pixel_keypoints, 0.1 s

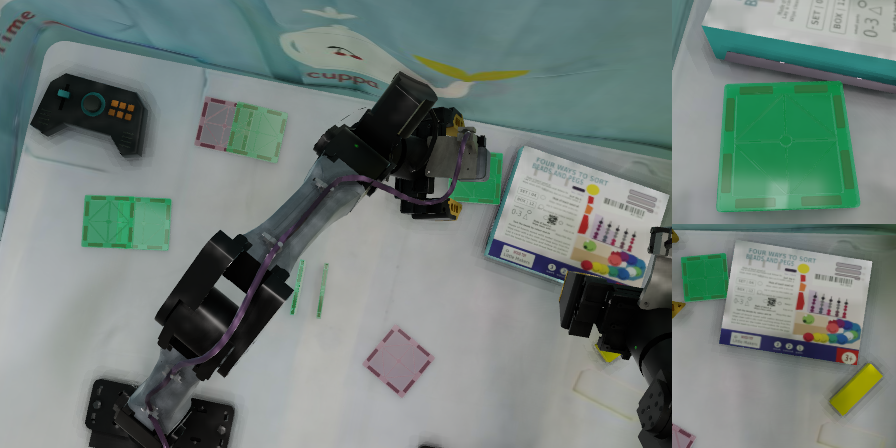R 304 69 783, 9 -38 92, 99 17 -3, 93. L 166 -75 1053, 74 12 66, -7 99 -9, 93. Camera 1087, 1 -9 -100

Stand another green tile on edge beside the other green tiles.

R830692500 L561398504617485503622361505
